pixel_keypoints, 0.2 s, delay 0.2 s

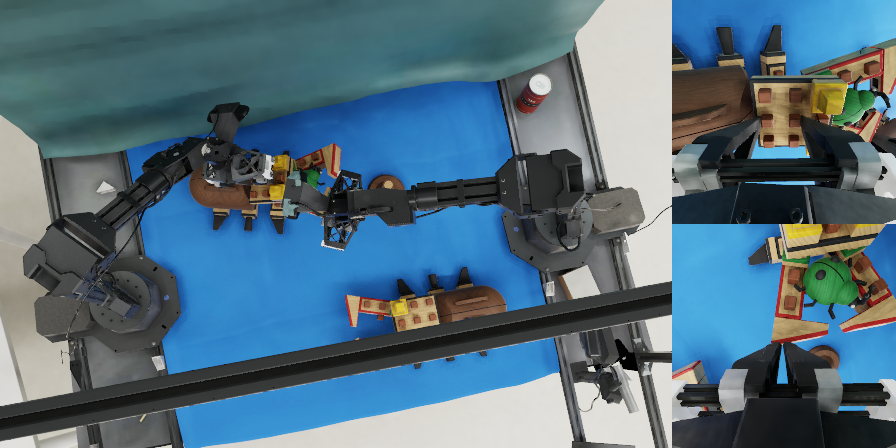R -1 -20 1290, -17 6 98, 22 -97 9, 0. L -163 -95 1333, 44 20 87, 90 -4 -44, 45. Camera 1399, 0 -21 -98

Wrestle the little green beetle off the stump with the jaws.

R506494497494502498496488497 L393412500430437507422437492
